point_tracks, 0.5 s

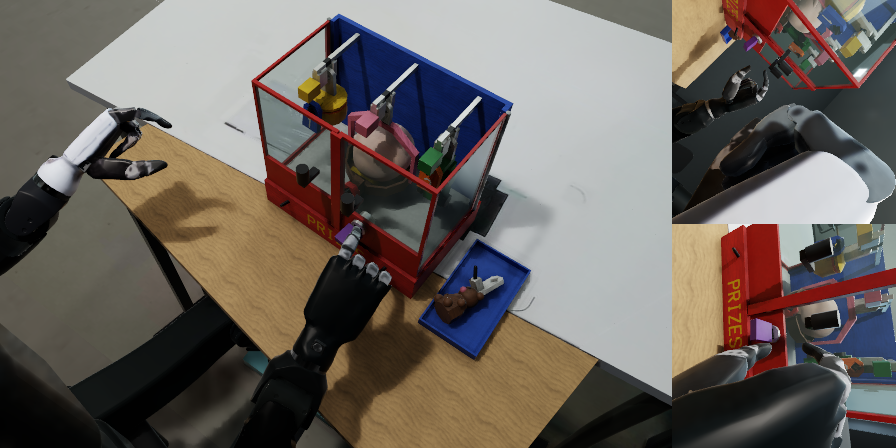R 19 27 779, 8 -58 81, 35 -75 -56, 32, tips -22 105 164, -24 157 181, -27 98 112, -47 103 114, -63 103 107. L -247 -109 801, 95 25 -21, 20 -96 -22, 46, tips 48 103 159, 50 172 163, 42 111 102, 62 113 95, 78 117 89. Camera 821, 0 -54 -84
0: (343.5, 303.4, 0.681)
1: (342.9, 256.9, 0.793)
2: (356.5, 229.2, 0.764)
3: (-0.022, 0.105, 0.164)
4: (-0.024, 0.157, 0.181)
5: (-0.027, 0.098, 0.112)
6: (-0.047, 0.103, 0.114)
7: (-0.063, 0.103, 0.107)
10: (89.6, 129.0, 0.826)
11: (165.1, 123.8, 0.794)
12: (158.8, 169.7, 0.808)
13: (0.048, 0.103, 0.159)
14: (0.050, 0.172, 0.163)
15: (0.042, 0.111, 0.102)
16: (0.062, 0.113, 0.095)
17: (0.078, 0.117, 0.089)

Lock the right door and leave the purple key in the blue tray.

0: (322.8, 302.3, 0.696)
1: (339.4, 264.3, 0.811)
2: (347.7, 232.1, 0.779)
10: (89.7, 129.2, 0.826)
11: (165.5, 121.5, 0.793)
12: (158.6, 172.1, 0.809)
14: (0.050, 0.171, 0.163)
